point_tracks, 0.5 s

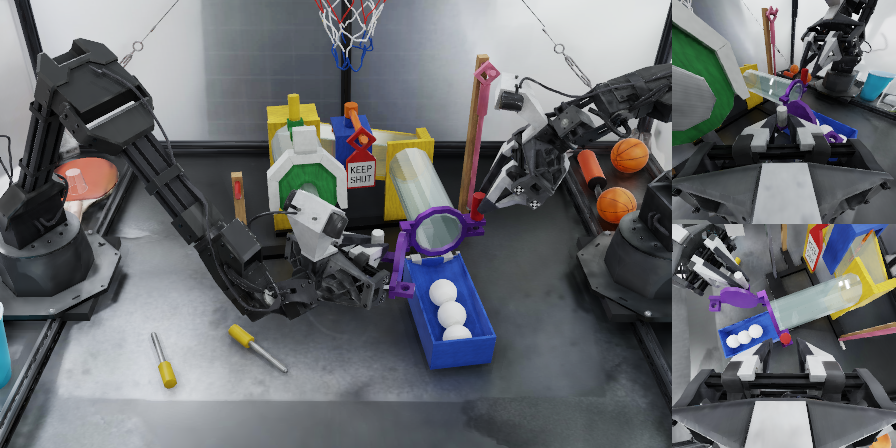R 213 -37 1002, -63 54 56, 21 -57 79, 40. L 55 29 971, 67 -30 68, 74 41 -54, 17. Camera 729, 0 -81 -59
0: (552.3, 147.2, 0.936)
1: (484.3, 209.4, 0.979)
2: (485.9, 186.7, 1.026)
10: (316.6, 275.2, 0.888)
11: (386.2, 250.7, 0.961)
12: (365.8, 239.5, 0.981)

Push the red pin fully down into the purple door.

0: (545.7, 152.9, 0.942)
1: (478.5, 214.2, 0.986)
2: (480.4, 192.1, 1.032)
10: (316.6, 275.2, 0.889)
11: (381.5, 248.1, 0.965)
12: (370.4, 242.0, 0.976)
